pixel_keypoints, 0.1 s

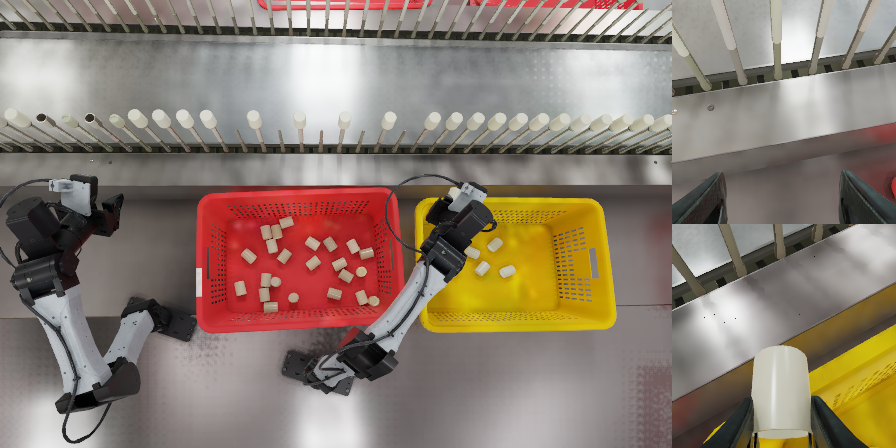R 287 -57 992, 26 -55 80, 89 46 3, 27. L -507 -59 884, 8 -62 78, 99 16 2, 56. Camera 1081, 6 -17 -98

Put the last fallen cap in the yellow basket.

R630517494624471495638483494 L239512500290465500252456500
